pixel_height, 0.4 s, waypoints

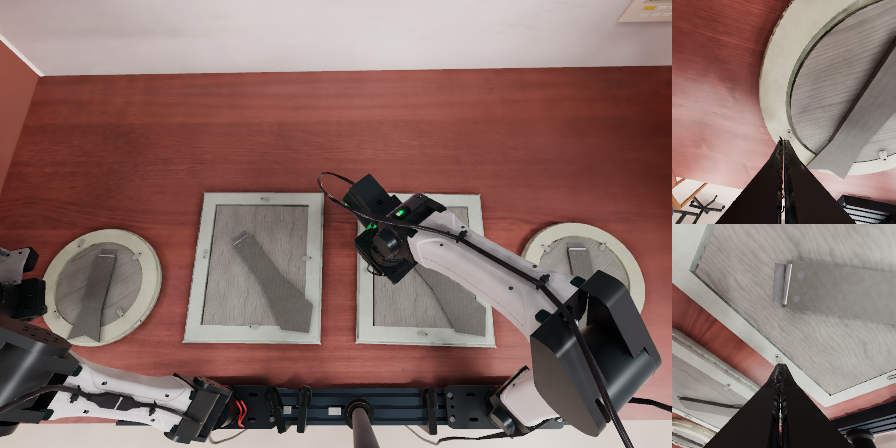R 70 732 194, -8 99 6, 68 10 -73, 0. L -565 737 105, -6 100 2, 98 5 21, 0. Camera 795, -1 94 34, 100 2 0

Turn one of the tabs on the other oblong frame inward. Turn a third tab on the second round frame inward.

R370258060501492497500 L040308059500500500500
